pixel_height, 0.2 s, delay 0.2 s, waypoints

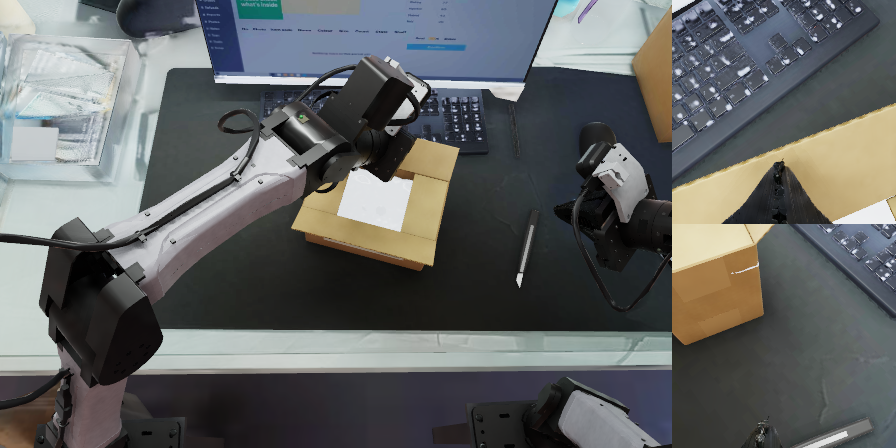R 296 602 270, -53 71 46, 66 0 75, 0. L 83 635 400, 41 74 52, 78 0 -63, 0. Camera 813, 1 92 39, 100 -1 0

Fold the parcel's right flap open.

R564213211500500500500 L396173187493561510500
